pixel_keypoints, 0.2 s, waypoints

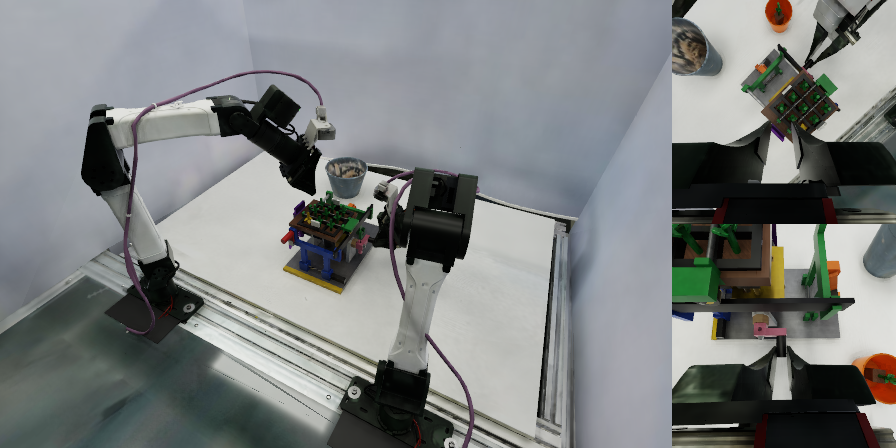R 110 42 921, -75 13 65, 48 -56 67, 15. L -61 -97 852, 68 41 61, 30 60 -74, 34. Camera 692, -1 -77 -63

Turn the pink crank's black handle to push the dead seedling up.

R580529518537539521541532510 L437404500478449503473434497
